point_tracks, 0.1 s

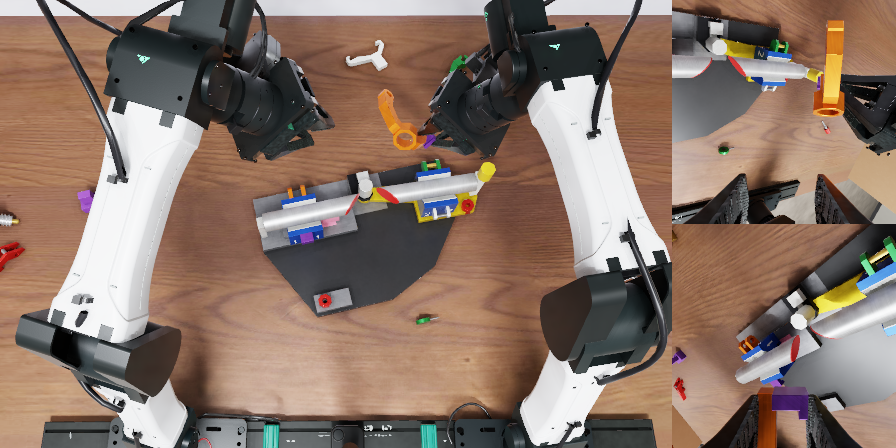R 131 -123 766, -46 16 87, 75 60 28, 24. L -24 -112 659, 60 9 79, 71 -51 -48, 33. Camera 908, 0 -32 -95
0: (493.7, 103.7, 0.662)
1: (420.5, 123.8, 0.760)
2: (442.9, 144.5, 0.773)
10: (240.8, 101.3, 0.563)
11: (331.9, 115.0, 0.646)
12: (300.4, 141.8, 0.671)

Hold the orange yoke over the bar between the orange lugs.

0: (479.7, 114.3, 0.641)
1: (405.9, 139.1, 0.736)
2: (416.0, 149.0, 0.743)
10: (245.5, 102.4, 0.565)
11: (334.3, 117.0, 0.649)
12: (303.2, 144.8, 0.673)
